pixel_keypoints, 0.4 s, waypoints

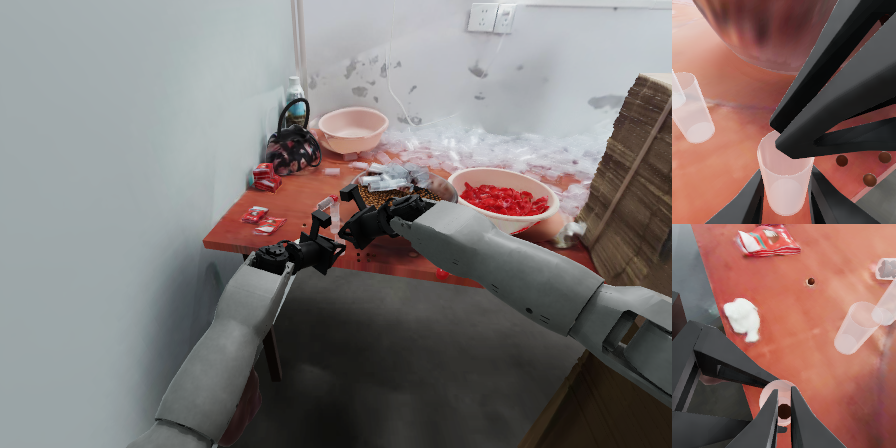R 17 23 824, -64 20 74, 60 -47 64, 8. L 6 57 846, 68 -13 73, 70 41 -58, 27. Base. Camera 563, -1 -81 -58

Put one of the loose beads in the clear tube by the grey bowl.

R542500501505517504509511498 L467546501508539503497528498 B500500500
